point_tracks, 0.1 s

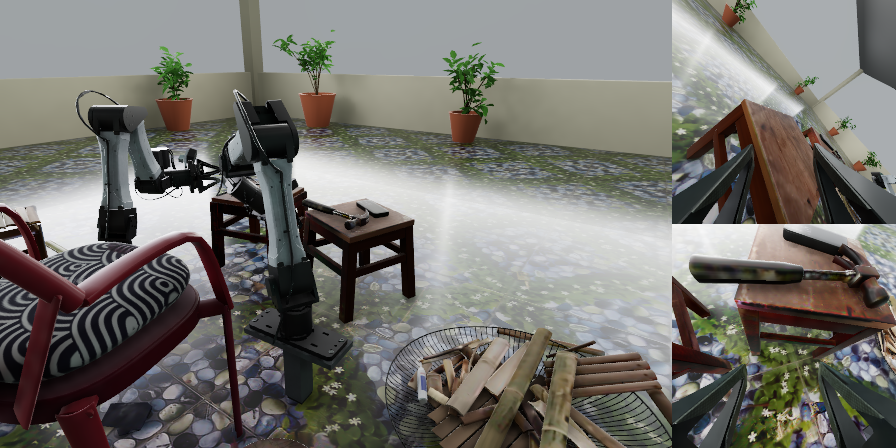R -125 -5 1108, 64 49 59, 61 14 -78, 76. L -405 -166 1378, 90 -13 42, 31 -47 -82, 62. Camera 661, 0 -93 -37
0: (256.7, 199.0, 1.038)
1: (281.2, 219.7, 1.146)
2: (299.6, 224.6, 1.071)
10: (178.8, 178.3, 1.328)
11: (217.2, 168.0, 1.344)
12: (215.5, 181.9, 1.412)

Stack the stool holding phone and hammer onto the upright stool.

0: (274.2, 189.7, 0.991)
1: (286.0, 226.9, 1.081)
2: (312.6, 225.0, 1.020)
10: (178.8, 173.4, 1.276)
11: (219.0, 163.9, 1.292)
12: (215.1, 170.7, 1.366)
